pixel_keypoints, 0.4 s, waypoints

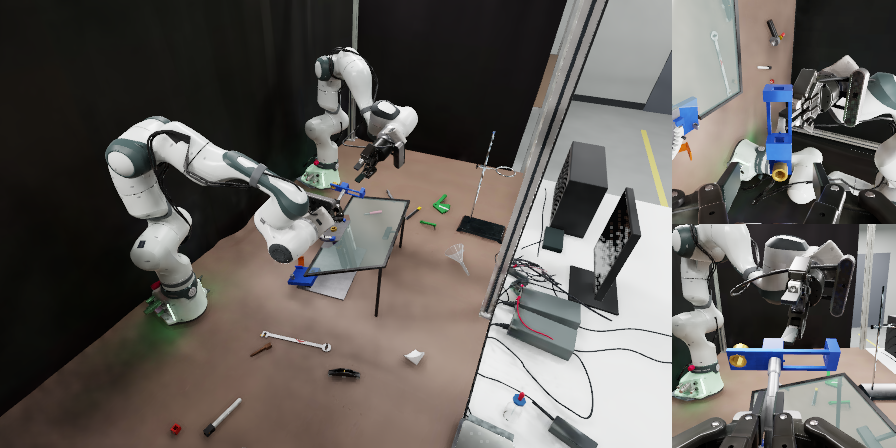R -2 -70 1309, 43 -43 80, 90 29 -32, 10. L 79 -181 1379, -63 70 -34, -13 -53 -84, 64. Camera 1122, 0 -80 -60

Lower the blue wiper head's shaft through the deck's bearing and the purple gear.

R482491500497468499501470502 L537402494517423496519442490
